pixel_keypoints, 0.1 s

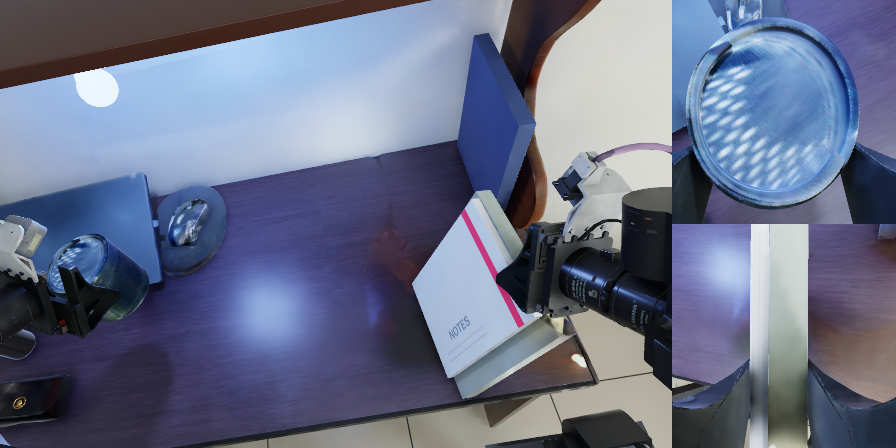R 225 62 522, -30 -25 92, 95 -10 29, 36. L -361 92 610, 33 -41 85, 94 17 -28, 84. Camera 738, -14 -53 -84

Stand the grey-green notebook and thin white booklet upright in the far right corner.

R756605448672532474704525449 L173673501278604504231585497
